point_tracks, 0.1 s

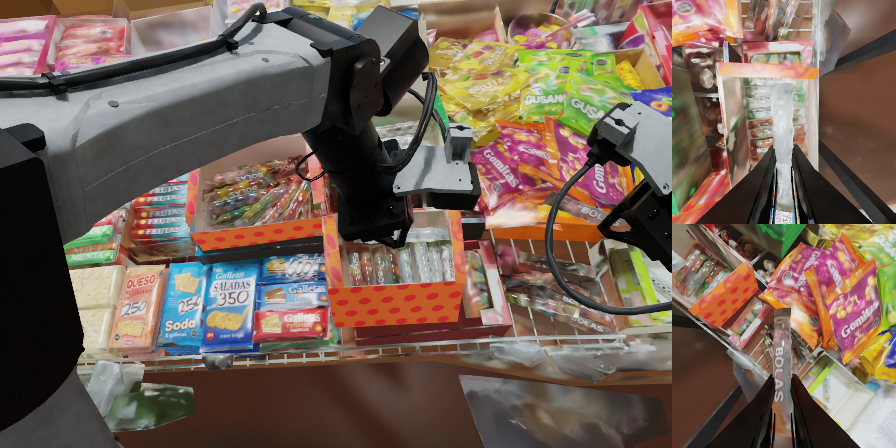R 276 -1 480, -18 17 97, 75 -62 25, 15. L 65 9 534, 38 54 75, 1 81 -59, 15. Camera 592, -10 -50 -86
0: (734.9, 195.1, 0.364)
1: (605.7, 234.0, 0.476)
2: (627.0, 212.2, 0.485)
10: (356.8, 163.2, 0.444)
11: (396.6, 245.7, 0.523)
12: (394.1, 219.6, 0.544)

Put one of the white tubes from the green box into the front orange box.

0: (735.1, 195.1, 0.364)
1: (607.2, 232.6, 0.476)
2: (625.8, 213.5, 0.484)
10: (357.1, 184.6, 0.473)
11: (393.6, 259.3, 0.553)
12: (392.0, 237.2, 0.571)
